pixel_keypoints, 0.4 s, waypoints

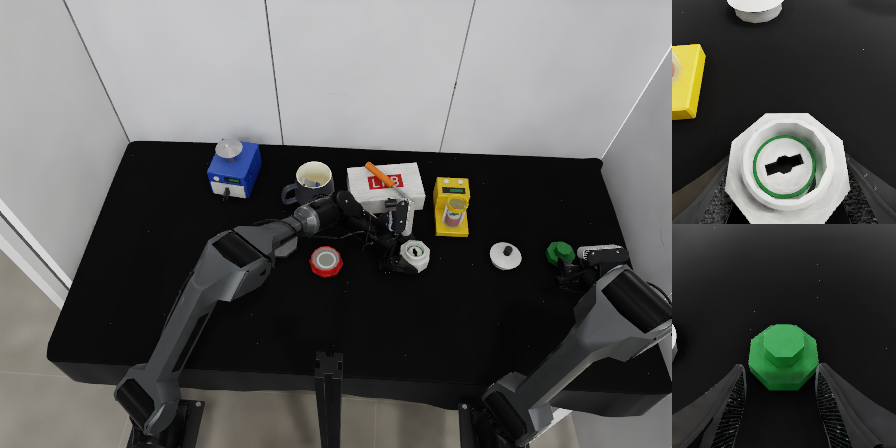R 497 80 1067, -9 -40 91, 99 -9 6, 43. L 167 69 1107, 76 47 45, -16 81 -57, 62. Camera 961, 0 -58 -81

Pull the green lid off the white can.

R769601496720557496752553497 L537509500575577496579520503
